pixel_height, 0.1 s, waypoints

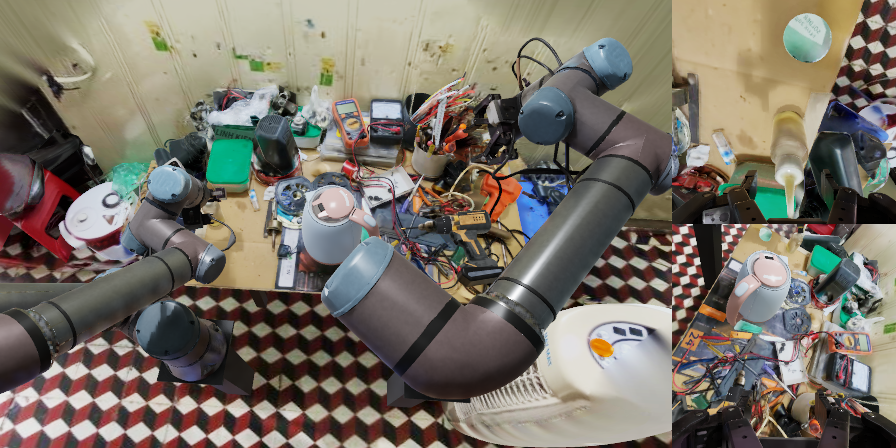R 314 676 583, -34 91 25, -21 -33 92, 63. L -347 939 601, -6 89 45, -99 0 -15, 65. Camera 1069, 2 87 49, 100 -2 0

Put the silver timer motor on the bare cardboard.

R473144394499500500499 L205198139500500500501
